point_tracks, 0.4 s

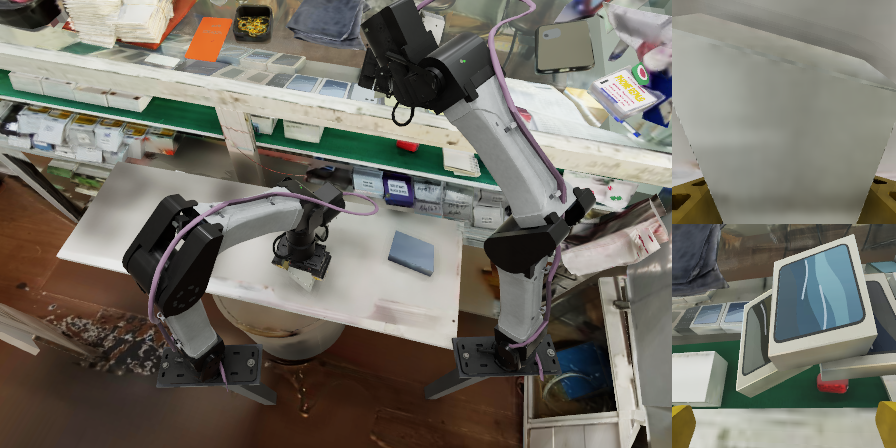R 117 -259 664, 8 -42 91, 97 25 3, 89. L -76 104 851, -5 59 81, 95 28 -14, 62. Camera 849, -1 -50 -87
0: (409.0, 82.1, 0.555)
1: (372.4, 68.9, 0.662)
2: (431.7, 85.2, 0.666)
10: (300.9, 240.9, 0.753)
11: (319.2, 275.4, 0.845)
12: (285.4, 264.7, 0.856)

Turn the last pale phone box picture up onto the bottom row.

0: (408.1, 97.5, 0.527)
1: (357.8, 88.9, 0.631)
2: (416.9, 111.0, 0.652)
10: (297.2, 232.4, 0.702)
11: (316.5, 258.2, 0.808)
12: (289.5, 247.0, 0.818)
